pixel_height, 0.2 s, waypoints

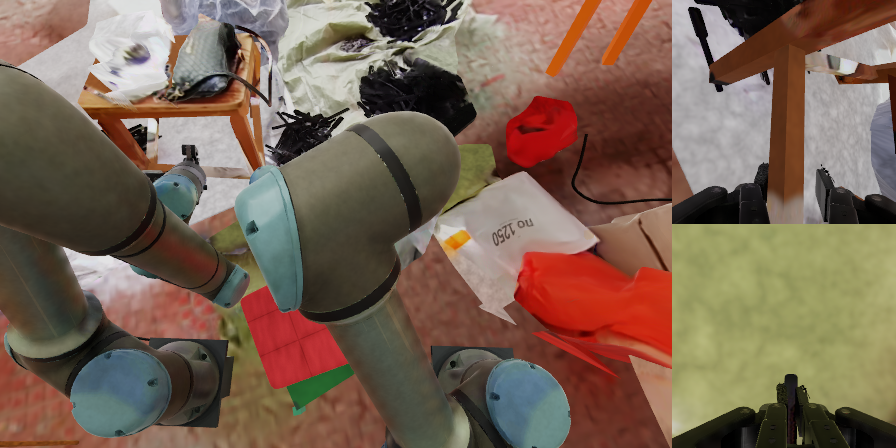R -147 952 314, 0 100 0, -77 0 -63, 9. L -364 787 427, -25 75 61, 7 -62 78, 40. Camera 968, -2 94 33, 100 2 0

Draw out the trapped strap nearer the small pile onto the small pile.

R295235023500500500491 L196167184501500500499
